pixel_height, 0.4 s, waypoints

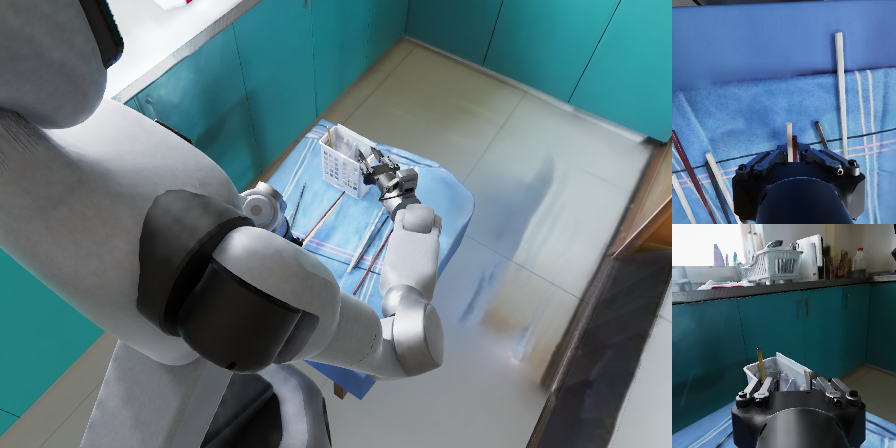R 77 945 839, -32 21 92, 95 6 31, 33. L -100 1101 642, 20 95 26, -83 2 55, 14. Camera 1136, 0 84 55, 100 0 0

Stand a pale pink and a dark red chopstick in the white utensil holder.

R367170189497469459501 L280219127475469484486
